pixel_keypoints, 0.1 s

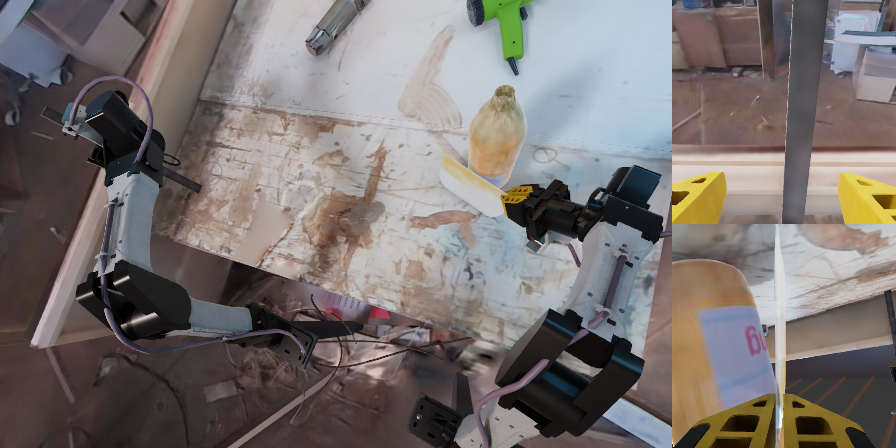R 327 -48 696, -55 -35 76, -71 68 -20, 1. L -495 -177 774, -82 -16 55, 29 -94 16, 58. Camera 833, -31 -24 -92

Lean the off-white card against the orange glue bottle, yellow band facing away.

R735497508673461506668469507 L297379500276349501260403499
